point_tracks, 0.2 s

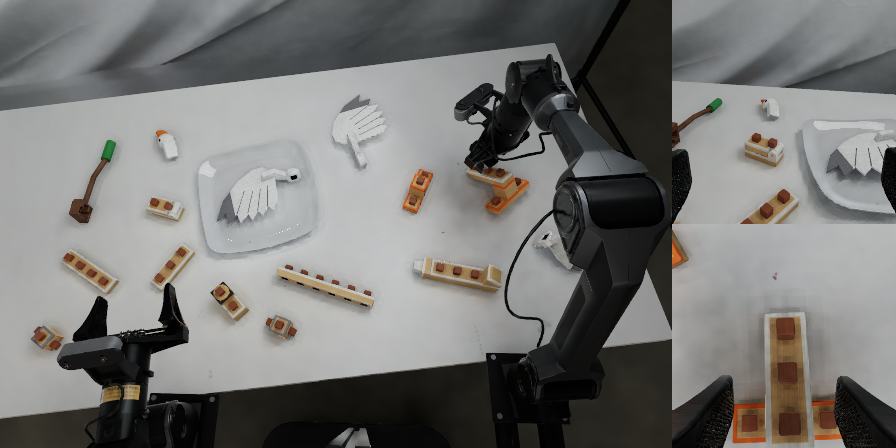R 298 -130 859, 5 37 93, 78 -60 20, 54. L -304 114 675, -14 -83 54, 98 -18 -3, 100. Camera 840, -6 -40 -92
0: (510.2, 120.1, 0.747)
1: (476.9, 167.6, 0.851)
2: (504.2, 145.7, 0.866)
10: (125.9, 379.8, 0.610)
11: (173.9, 292.1, 0.673)
12: (97.2, 305.9, 0.677)

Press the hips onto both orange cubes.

0: (514.1, 122.8, 0.751)
1: (481.3, 171.9, 0.852)
2: (507.5, 148.8, 0.869)
